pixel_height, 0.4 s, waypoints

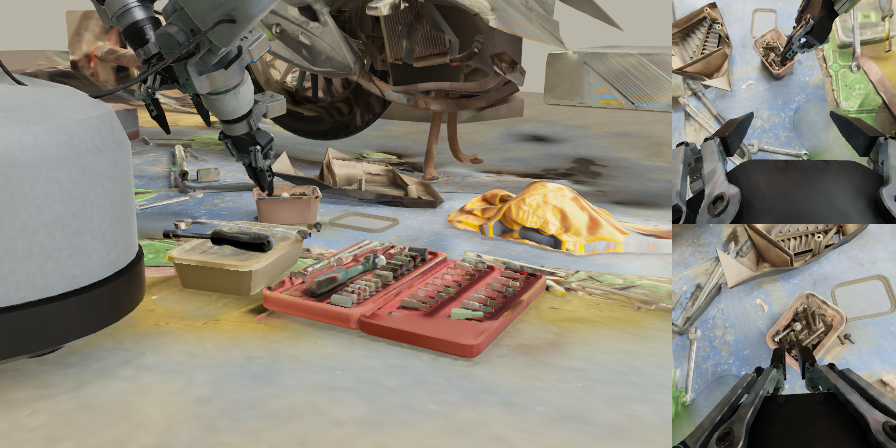R -112 257 1167, 23 86 45, 77 12 -62, 16. L -240 173 1227, 43 87 -25, -49 0 -87, 100. Camera 313, 0 26 97, 100 0 0

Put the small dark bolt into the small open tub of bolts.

R264160106500501499526 L190130141501500500501
